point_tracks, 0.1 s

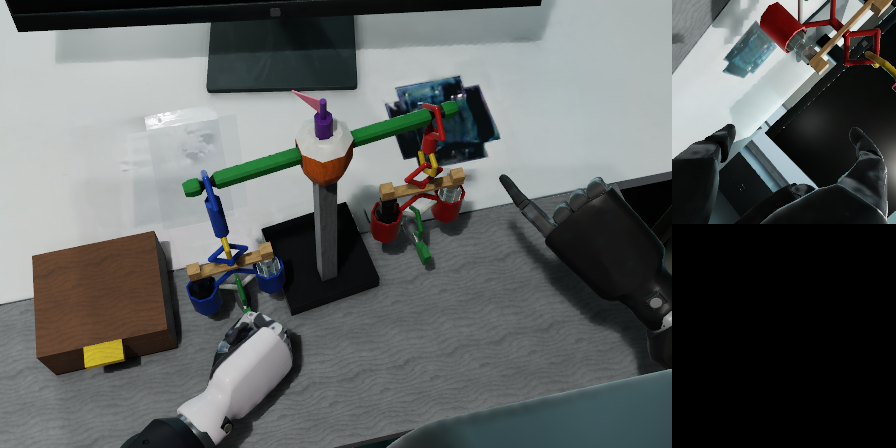R 211 -21 763, -28 -54 79, -74 -40 -54, 85, tips 3 68 175, 4 173 181, -7 91 119, -27 92 121, -46 95 119. L -103 116 881, -24 -51 83, 96 -24 12, 7, tips 14 109 162, 16 144 168, 22 103 108, 41 105 108, 58 110 104. Camera 868, 0 -48 -88
0: (601.8, 272.2, 0.668)
1: (564.7, 224.4, 0.792)
2: (506.0, 182.8, 0.735)
3: (0.003, 0.068, 0.175)
4: (0.004, 0.173, 0.181)
5: (-0.007, 0.091, 0.119)
6: (-0.027, 0.092, 0.121)
7: (-0.046, 0.095, 0.119)
10: (267.2, 389.0, 0.782)
11: (262.4, 317.0, 0.883)
12: (240.7, 322.8, 0.879)
13: (0.014, 0.109, 0.162)
14: (0.016, 0.144, 0.168)
15: (0.022, 0.103, 0.108)
16: (0.041, 0.105, 0.108)
17: (0.058, 0.110, 0.104)

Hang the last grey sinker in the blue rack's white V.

0: (601.7, 272.3, 0.668)
1: (565.8, 225.5, 0.793)
2: (504.4, 181.9, 0.734)
3: (0.003, 0.069, 0.175)
10: (267.1, 391.1, 0.787)
11: (259.7, 320.0, 0.888)
12: (243.7, 324.3, 0.885)
